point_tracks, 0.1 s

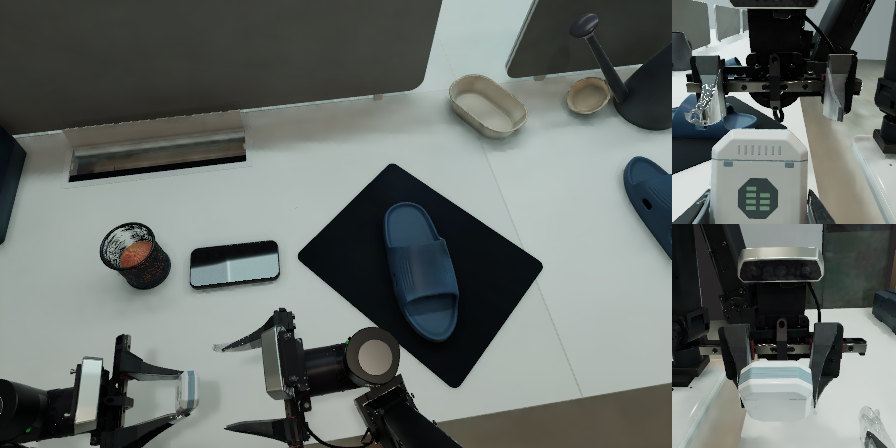R -134 201 538, -98 14 -11, -17 -84 51, 86. L -198 216 554, 99 -14 6, 15 86 -49, 44. Camera 759, 0 -49 -87
0: (323.4, 370.6, 0.552)
1: (229.3, 434.6, 0.511)
2: (225.1, 345.0, 0.565)
10: (82.4, 410.4, 0.546)
11: (178.8, 422.4, 0.538)
12: (180.0, 368.9, 0.569)

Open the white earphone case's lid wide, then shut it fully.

0: (323.4, 369.5, 0.551)
1: (228.3, 432.5, 0.511)
2: (225.3, 341.4, 0.564)
10: (82.4, 410.3, 0.546)
11: (179.3, 403.2, 0.549)
12: (179.7, 386.6, 0.558)
